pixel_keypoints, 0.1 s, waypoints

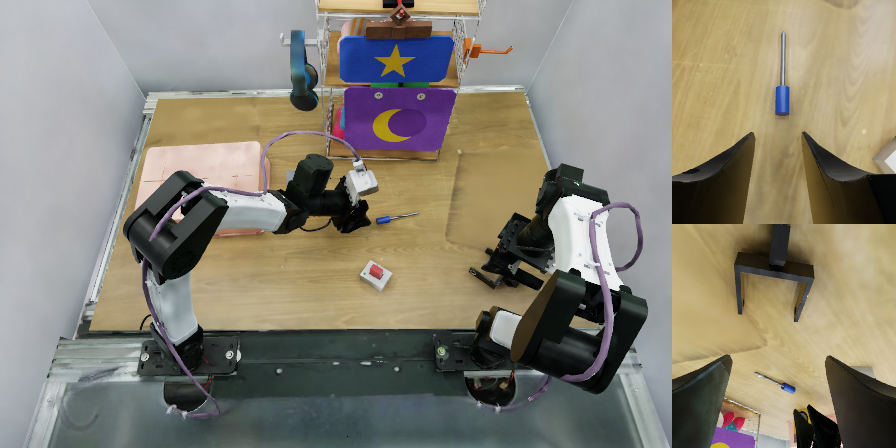R 337 61 832, 1 47 88, -56 74 -38, 82. L 67 -25 931, 86 0 52, 28 84 -47, 40. Camera 861, -2 -49 -87

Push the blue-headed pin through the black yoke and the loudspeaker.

R688511502679525500652578503 L484483500532499501524471498
